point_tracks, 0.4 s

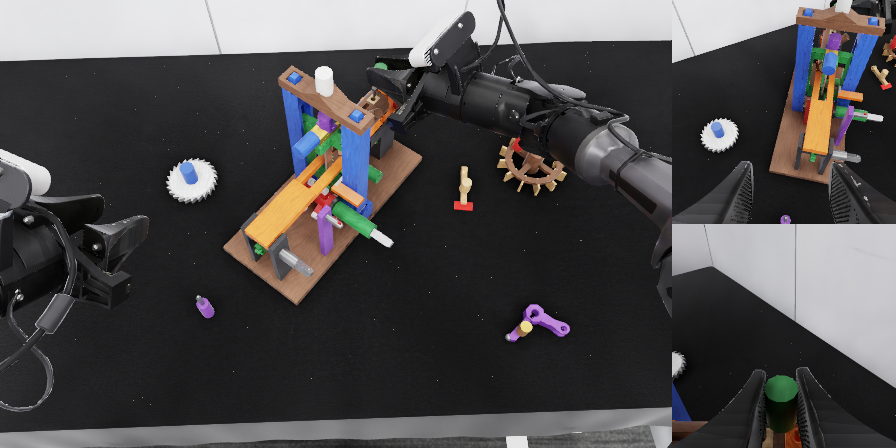R 56 -187 689, -77 -37 52, 60 -71 38, 15. L -187 -3 468, 38 -33 87, 89 38 -24, 41. Camera 704, -2 -47 -88
0: (469.0, 96.2, 0.627)
1: (373.6, 80.2, 0.683)
2: (389.9, 62.8, 0.696)
10: (-22.2, 280.0, 0.364)
11: (141.2, 233.9, 0.460)
12: (82.5, 206.3, 0.476)

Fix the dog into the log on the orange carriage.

0: (466.9, 103.5, 0.636)
1: (376.6, 81.6, 0.693)
2: (385.9, 71.8, 0.701)
10: (-22.4, 279.9, 0.364)
11: (140.9, 233.8, 0.461)
12: (82.2, 206.2, 0.476)
